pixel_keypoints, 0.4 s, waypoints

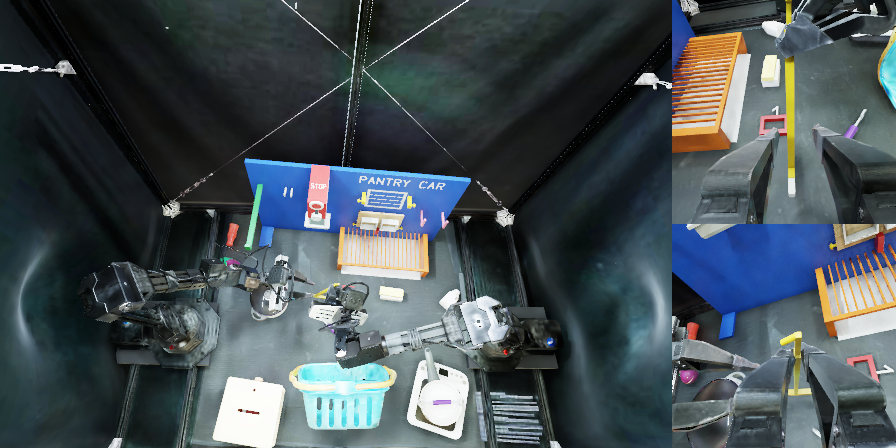R -6 173 1080, -11 -64 76, 91 24 33, 4. L -74 186 1119, 91 22 34, -8 92 -39, 25. Camera 1244, 5 -44 -89

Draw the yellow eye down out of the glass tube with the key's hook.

R503647499495592500500594497 L449587518488613513489585516
